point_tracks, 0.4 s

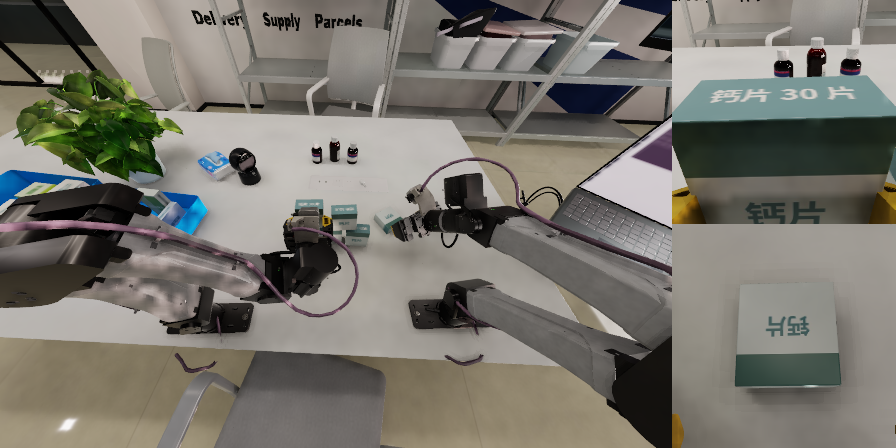R 220 -10 576, -37 -2 93, 85 -42 32, 94. L -68 -11 499, -2 -77 64, 100 -1 2, 64. Camera 547, 1 -58 -82
0: (442.7, 221.1, 0.465)
1: (393.9, 228.7, 0.558)
2: (420.7, 213.2, 0.595)
10: (307.0, 259.9, 0.422)
11: (326.3, 219.5, 0.500)
12: (294.7, 219.9, 0.498)

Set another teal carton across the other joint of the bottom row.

0: (427.3, 219.3, 0.502)
1: (384.5, 225.5, 0.598)
2: (411.1, 211.1, 0.631)
10: (312.1, 262.6, 0.436)
11: (327.7, 222.9, 0.514)
12: (301.1, 223.6, 0.513)
